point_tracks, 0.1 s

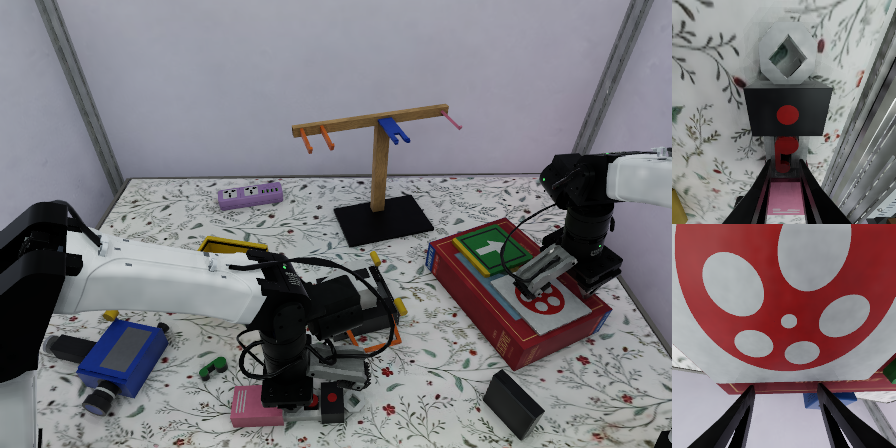R 415 99 746, 26 67 69, -38 -59 71, 60. L -66 261 641, 0 76 65, 4 65 -76, 28. Camera 647, -1 -76 -65
0: (583.9, 235.7, 0.663)
1: (592.6, 297.1, 0.717)
2: (556.9, 265.7, 0.774)
10: (285.7, 352.6, 0.563)
11: (291.3, 413.9, 0.622)
12: (292.5, 383.1, 0.659)

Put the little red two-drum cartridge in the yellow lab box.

0: (578.7, 237.4, 0.660)
1: (587.1, 298.7, 0.715)
2: (551.8, 267.1, 0.772)
10: (285.4, 351.6, 0.563)
11: (291.1, 410.4, 0.625)
12: (292.1, 384.7, 0.656)
